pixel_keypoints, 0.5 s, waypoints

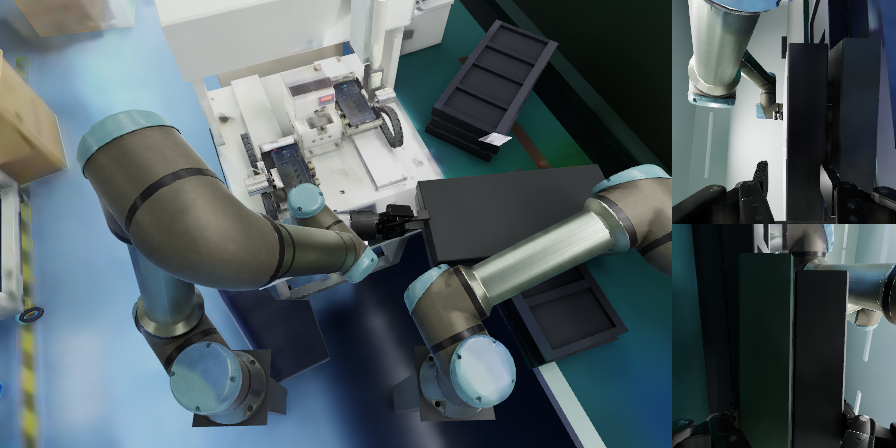R 660 -33 976, -99 9 -4, 0 -46 -89, 69. L 203 -9 926, 99 -9 7, -3 46 89, 45. Camera 958, 0 -46 -89

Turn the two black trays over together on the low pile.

R808474500756487482768473519 L533511533578519548586489510
